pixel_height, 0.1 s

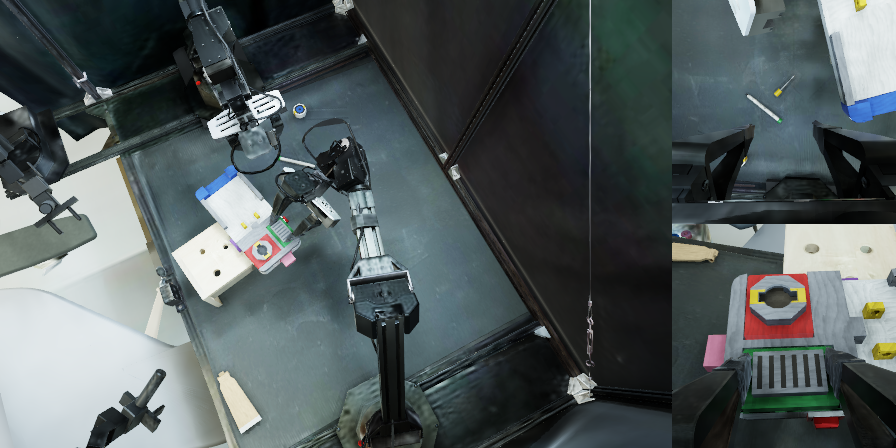R -112 863 259, -66 46 -60, -67 1 74, 43. L -153 823 442, 17 98 -11, -91 11 -41, 54. Camera 1037, 0 95 30, 100 0 0

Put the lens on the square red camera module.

R282230174500500499457 L267134198503503503501
